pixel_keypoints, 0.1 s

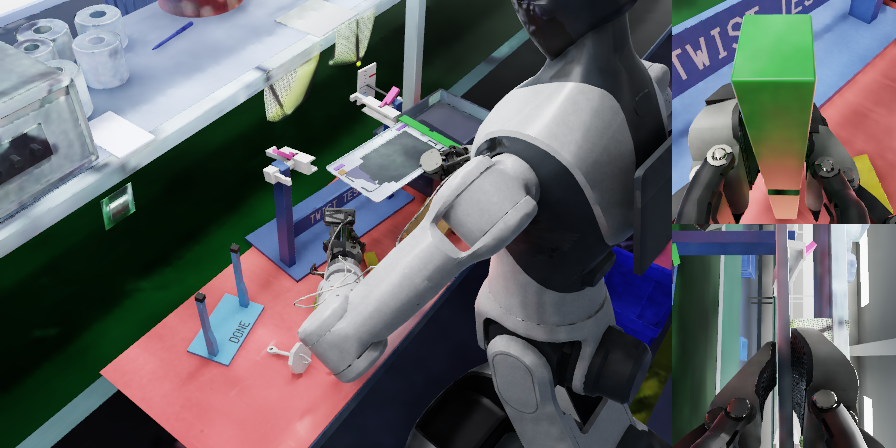R 185 -119 1336, -98 12 -13, 0 -72 -70, 7. L 22 18 1479, 2 -55 83, 100 2 -1, 14. Camera 1140, 0 -72 -69

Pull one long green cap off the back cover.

R640408500586422498587411502 L509559502514513502505513502
